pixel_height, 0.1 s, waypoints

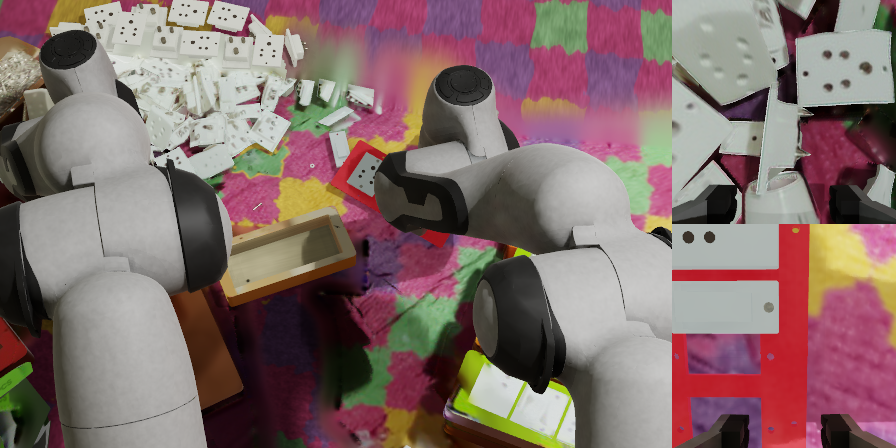R 156 1301 651, 0 100 -1, 51 1 86, 40. L -322 1281 686, 1 100 -2, 47 -2 -88, 53. Camera 1318, 0 91 42, 100 0 0

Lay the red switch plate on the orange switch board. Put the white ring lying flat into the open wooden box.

R442192015502501500501 L117162037502496501502
